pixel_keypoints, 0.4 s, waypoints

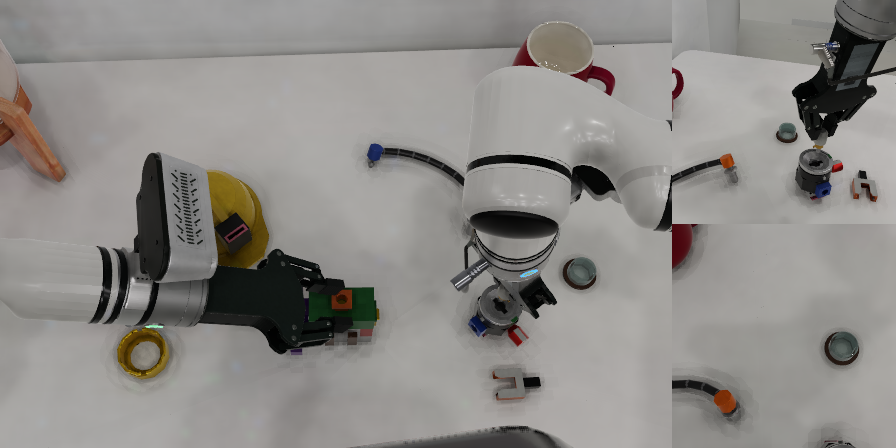R 169 59 713, 20 28 94, 57 74 -35, 15. L -4 74 674, 81 14 57, 19 86 -48, 31. Camera 775, 0 -43 -90

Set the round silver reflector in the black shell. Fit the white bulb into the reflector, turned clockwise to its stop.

R677554520668586513681609521 L378604500501662498490580502
